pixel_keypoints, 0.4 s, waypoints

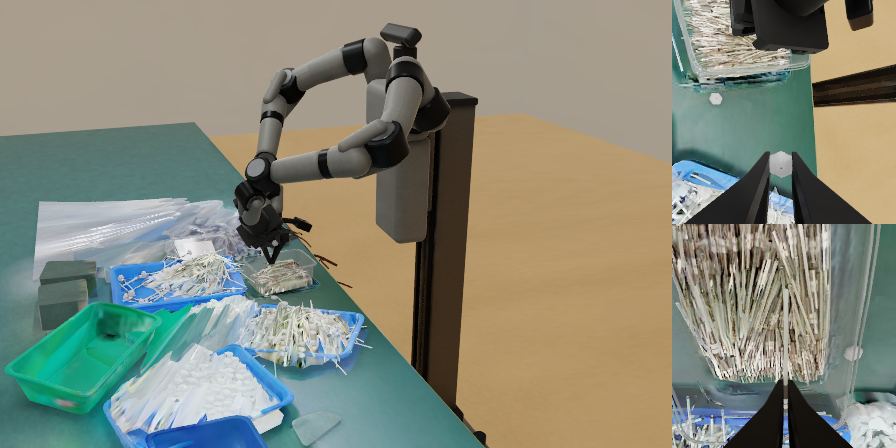R -172 96 1927, -3 95 31, 41 30 -86, 2. L -151 44 1769, 34 48 81, 80 -60 2, 13. Base. Camera 833, 0 -94 -34

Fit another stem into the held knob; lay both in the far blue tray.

R454482497441548477445550481 L418491500442523500435530500
